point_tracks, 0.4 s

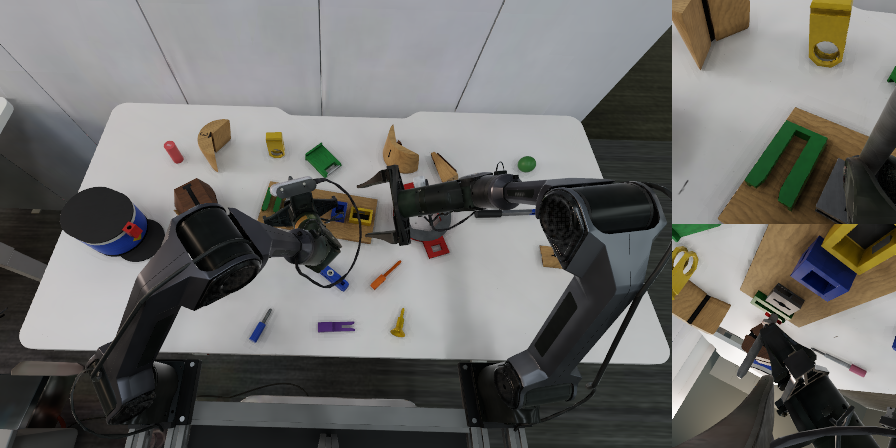R 70 -30 736, -85 13 52, 17 99 4, 99. L -100 -63 798, -33 -50 80, 93 -29 21, 12. Camera 765, 2 -44 -90
0: (422.4, 201.4, 0.674)
1: (363.8, 183.1, 0.734)
2: (372.9, 237.2, 0.738)
10: (307.2, 222.4, 0.702)
11: (300.1, 195.4, 0.801)
12: (287.2, 199.0, 0.794)

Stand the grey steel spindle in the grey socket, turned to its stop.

0: (422.5, 201.4, 0.674)
1: (363.9, 183.1, 0.734)
2: (372.8, 237.3, 0.738)
10: (307.5, 223.1, 0.704)
11: (298.4, 197.3, 0.803)
12: (290.3, 199.6, 0.799)
